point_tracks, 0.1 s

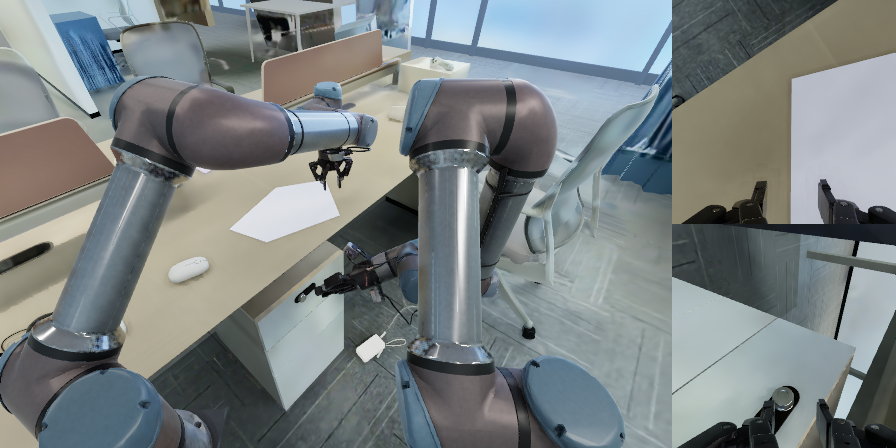R -41 194 923, -88 39 26, -40 -33 -85, 37. L -14 -128 1070, 2 75 66, -97 18 -17, 44. Camera 912, -2 -75 -66
0: (359.4, 276.9, 0.892)
1: (326.0, 293.0, 0.947)
2: (317.3, 289.9, 0.899)
10: (330.7, 153.4, 0.991)
11: (322.5, 187.2, 1.065)
12: (341.2, 184.1, 1.075)

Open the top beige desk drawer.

0: (357.9, 277.7, 0.894)
1: (324.6, 293.7, 0.950)
2: (315.9, 290.6, 0.901)
10: (330.5, 153.8, 0.992)
11: (322.4, 187.5, 1.066)
12: (341.1, 184.5, 1.077)
